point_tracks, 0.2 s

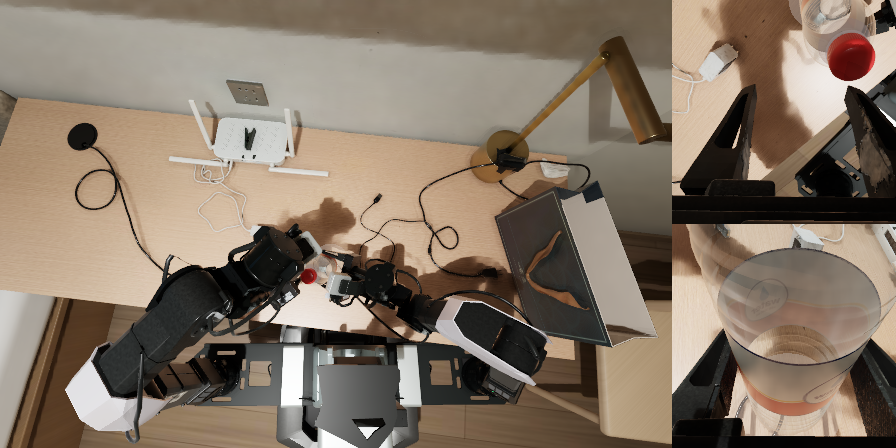R -35 99 761, -86 -28 43, 27 -96 -9, 60. L -91 81 604, 23 -7 97, 60 80 -8, 54. Camera 865, 0 -22 -98
0: (367.1, 284.6, 0.709)
1: (316.5, 282.2, 0.765)
2: (325.7, 249.7, 0.758)
10: (257.3, 283.2, 0.487)
11: (298.9, 283.6, 0.600)
12: (275.7, 251.4, 0.607)

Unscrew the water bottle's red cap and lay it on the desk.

0: (367.0, 284.6, 0.709)
1: (318.8, 274.1, 0.763)
2: (323.4, 257.8, 0.759)
10: (264.2, 286.2, 0.486)
11: (304.0, 288.3, 0.599)
12: (282.1, 254.8, 0.607)
